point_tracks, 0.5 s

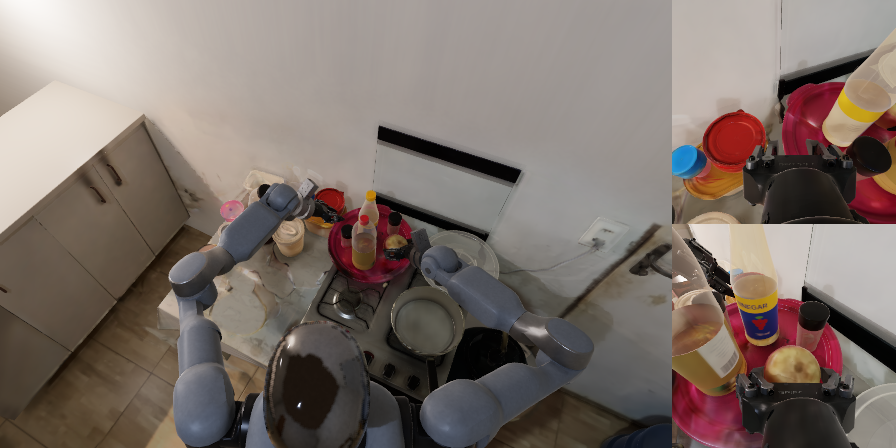R 199 72 1405, -28 -12 95, 91 -35 22, 83. L 11 -32 1454, 58 12 80, 59 61 -52, 43. Camera 1422, -2 -57 -82
0: (410.1, 251.7, 1.291)
1: (381.0, 250.6, 1.394)
2: (407.4, 239.7, 1.416)
10: (318.2, 210.0, 1.358)
11: (344.6, 220.5, 1.437)
12: (333.9, 209.7, 1.471)

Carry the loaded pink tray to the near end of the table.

0: (410.2, 252.2, 1.290)
1: (378.7, 252.0, 1.391)
2: (410.0, 239.0, 1.418)
10: (318.2, 210.0, 1.358)
11: (344.5, 220.4, 1.438)
12: (334.0, 209.8, 1.470)
